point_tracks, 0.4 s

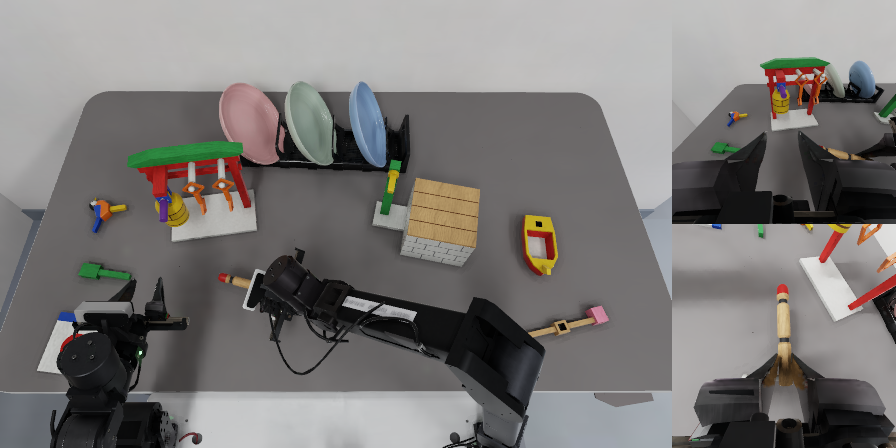R -127 132 855, -53 4 85, 28 -94 22, 17. L -317 102 719, -2 -69 72, 100 -1 1, 39. Camera 880, 1 -45 -89
0: (299.3, 296.6, 0.753)
1: (269.0, 299.4, 0.851)
2: (274.8, 281.4, 0.859)
10: (121.2, 350.0, 0.632)
11: (164.0, 285.0, 0.719)
12: (128.2, 285.4, 0.718)

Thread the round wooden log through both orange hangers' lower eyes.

0: (327.2, 268.1, 0.767)
1: (288.9, 253.8, 0.856)
2: (290.1, 244.1, 0.852)
10: (121.4, 350.1, 0.632)
11: (164.1, 285.1, 0.719)
12: (128.3, 285.4, 0.718)
